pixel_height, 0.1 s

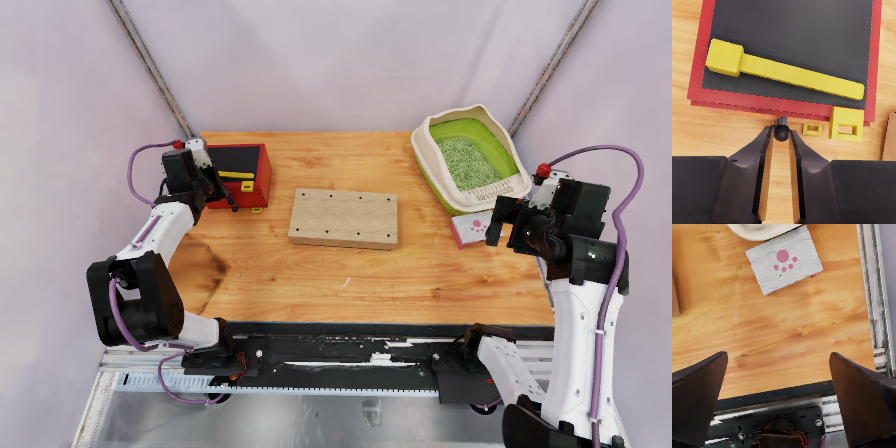R 364 600 319, 14 71 69, 98 0 -20, 87. L -336 702 534, -3 57 82, 98 -13 13, 14. Camera 854, -1 86 50, 100 2 0

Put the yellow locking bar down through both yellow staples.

R512235254500500500501 L222191144477488475502
